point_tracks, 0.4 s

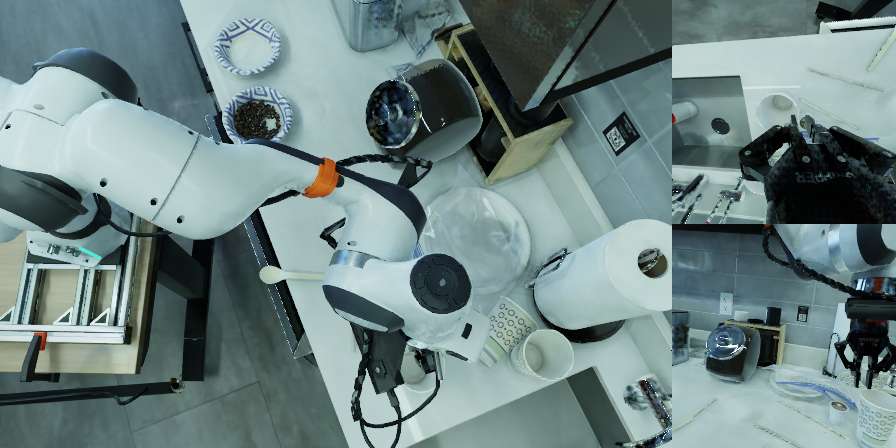R 130 198 905, 4 39 92, -32 -87 38, 21. Camera 1071, 0 -30 -95
0: (420.0, 325.0, 0.795)
1: (416.9, 351.9, 0.897)
2: (407.8, 328.8, 0.913)

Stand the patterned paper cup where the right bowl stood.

0: (421.1, 324.7, 0.796)
1: (418.1, 352.1, 0.898)
2: (408.8, 328.6, 0.914)
